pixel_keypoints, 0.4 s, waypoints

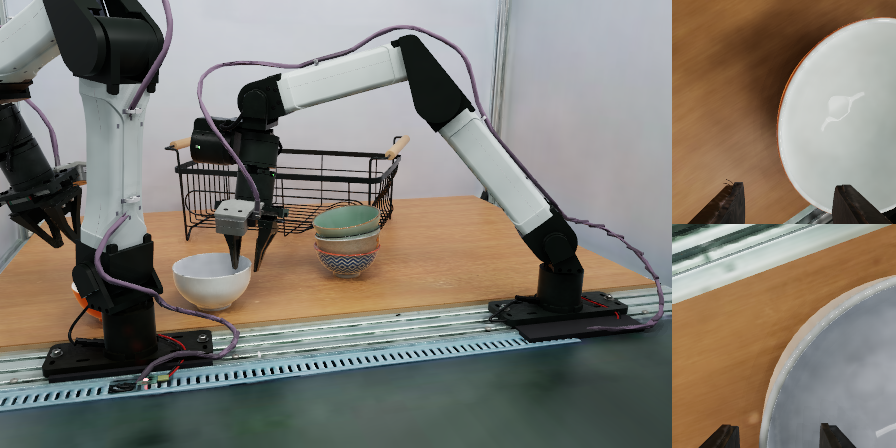R -135 58 918, -12 99 3, -99 -12 8, 30. L -391 19 877, 31 87 39, 93 -18 -32, 33. Camera 371, 0 -96 -26

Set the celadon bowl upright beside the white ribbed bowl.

R453365509465484520426477523 L190406501248514500216524502
